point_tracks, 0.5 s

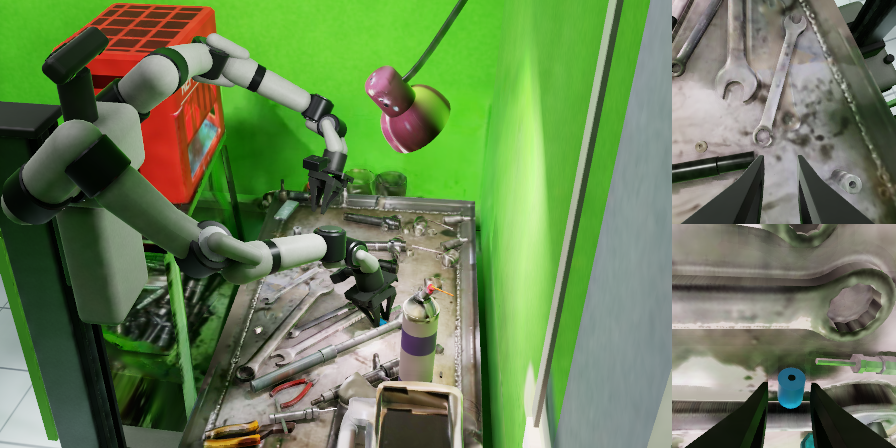R 94 202 1651, 25 85 46, 70 -48 52, 26. L -39 -37 1799, -29 96 -1, -87 -26 41, 21. Camera 1077, 0 -84 -54
0: (367.4, 272.5, 1.596)
1: (372.8, 325.1, 1.639)
2: (387.5, 313.2, 1.663)
10: (334.4, 158.4, 1.800)
11: (311.5, 205.7, 1.807)
12: (326.8, 210.2, 1.790)

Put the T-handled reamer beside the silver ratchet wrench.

0: (353.2, 259.1, 1.541)
1: (362.6, 313.5, 1.584)
2: (374.3, 298.9, 1.615)
10: (334.4, 158.4, 1.800)
11: (311.3, 205.6, 1.807)
12: (326.9, 210.2, 1.790)
